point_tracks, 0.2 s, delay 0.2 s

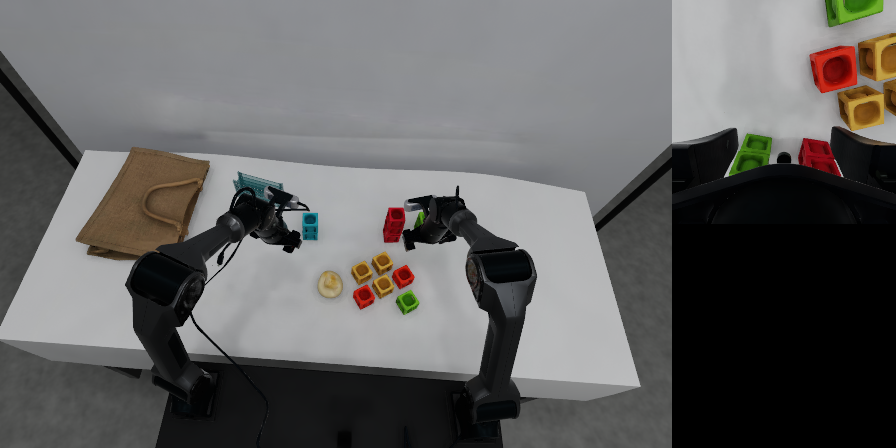R 239 51 1120, -5 40 92, -97 19 -13, 87. L -143 40 1046, 9 28 95, -91 -38 19, 66. Camera 1101, 2 -50 -86
0: (435.6, 225.5, 1.010)
1: (442.3, 239.0, 1.127)
2: (405.1, 246.6, 1.113)
10: (268.1, 226.4, 0.931)
11: (264.8, 233.1, 1.054)
12: (294.7, 246.1, 1.037)

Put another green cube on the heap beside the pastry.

0: (442.4, 206.4, 1.027)
1: (449.5, 223.3, 1.142)
2: (411.6, 227.7, 1.133)
10: (268.1, 226.4, 0.931)
11: (264.6, 233.0, 1.054)
12: (294.8, 246.2, 1.037)
